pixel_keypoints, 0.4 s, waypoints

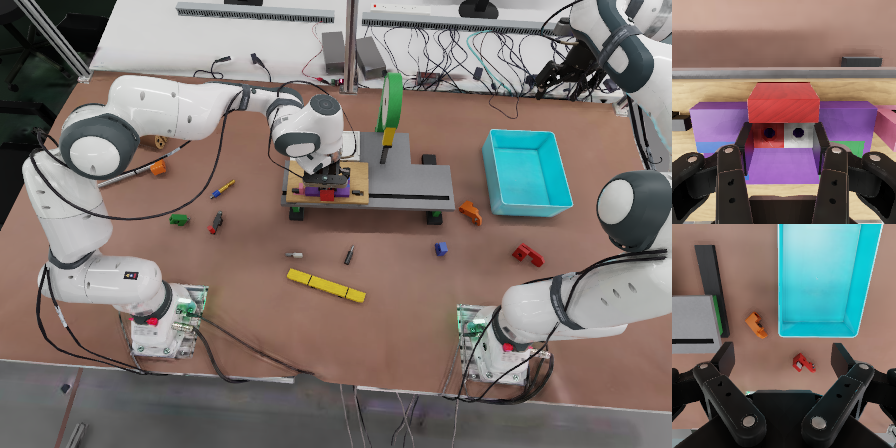R 589 -335 904, -1 48 88, 100 4 -1, 87. L -28 -120 1084, -2 44 90, -100 -4 0, 47. Camera 1113, 1 -41 -91

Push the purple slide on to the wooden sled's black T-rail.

R746254500695314500738316500 L491414496487446497497446497
